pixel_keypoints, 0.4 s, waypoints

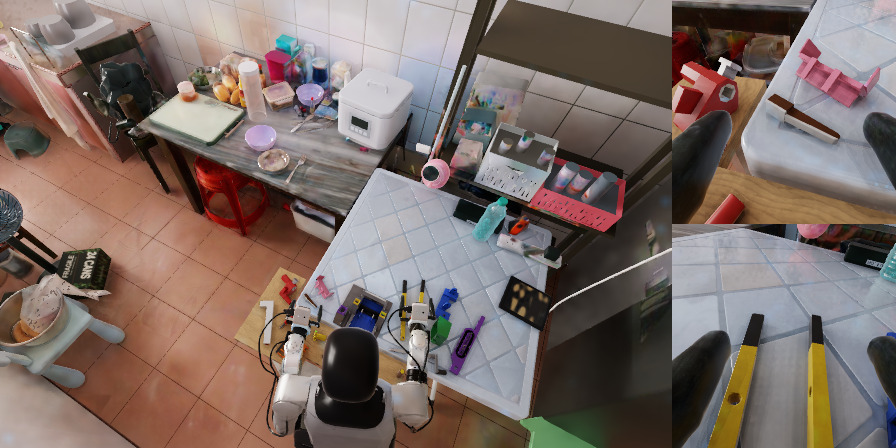R 279 263 1208, 16 -68 71, 98 5 -17, 83. L -98 276 1196, 20 -63 75, 97 21 -9, 83. Camera 1199, 2 -57 -82

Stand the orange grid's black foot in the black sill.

L445663472477645477454615483
